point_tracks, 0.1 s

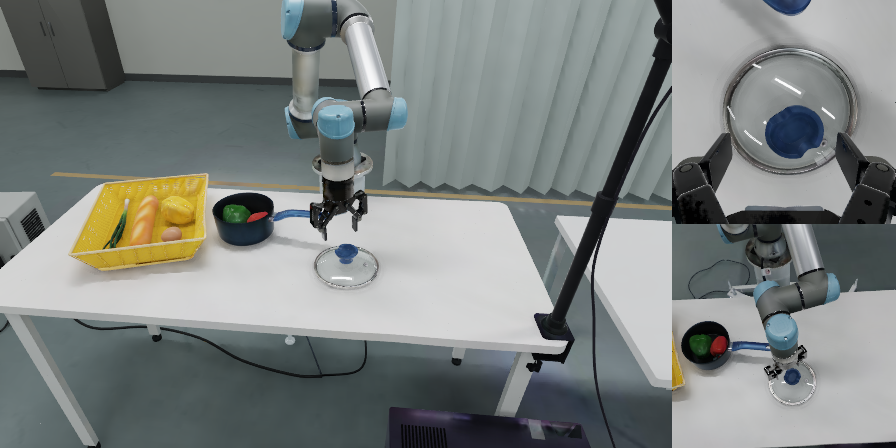R 9 23 1071, 3 82 57, 91 -26 33, 81. Camera 720, 0 -83 -56
0: (338.5, 192.0, 1.003)
1: (321.3, 238.5, 1.055)
2: (357.6, 227.8, 1.088)

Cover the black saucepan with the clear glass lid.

0: (347.5, 199.4, 1.005)
1: (328.4, 245.4, 1.055)
2: (364.6, 235.8, 1.089)
